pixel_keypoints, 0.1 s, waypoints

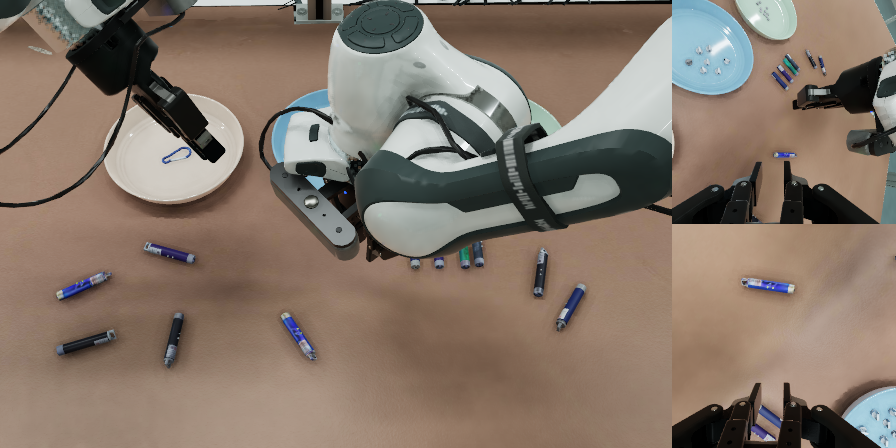R 37 24 900, 0 53 85, -64 -65 41, 25. L -144 -85 831, 59 64 49, 48 22 -85, 25. Camera 854, 1 -55 -83

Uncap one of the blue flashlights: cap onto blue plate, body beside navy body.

R520453493535555495499528489 L287269491372395489358386494
